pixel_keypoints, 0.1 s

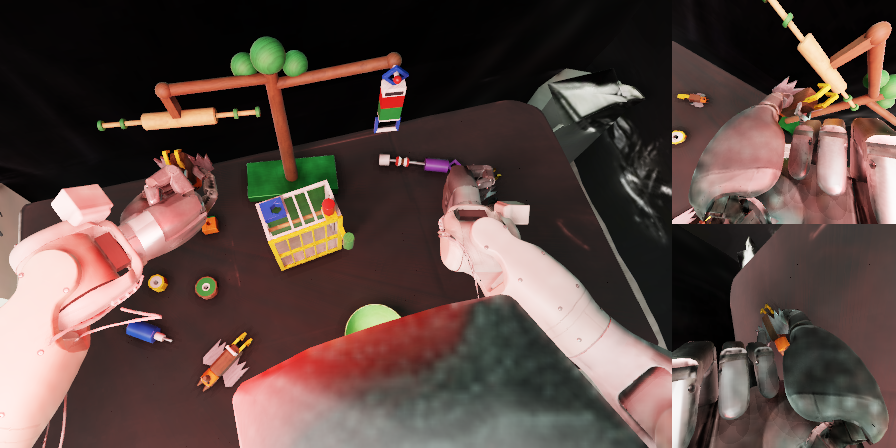R 294 -68 808, 75 -25 61, 51 80 -31, 38, tips -46 -74 199, -42 -119 199, -23 -78 100, -3 -80 92, 15 -86 82. L -229 -78 617, -15 -81 56, 99 -10 13, 21, tips -41 86 192, -41 118 195, -19 78 98, 0 79 93, 19 85 82. Camera 806, 0 -36 -93

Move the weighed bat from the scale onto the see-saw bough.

R613468500641434499657464501t500500500i500500500 L307520492323422496310424500t500499500i500500500
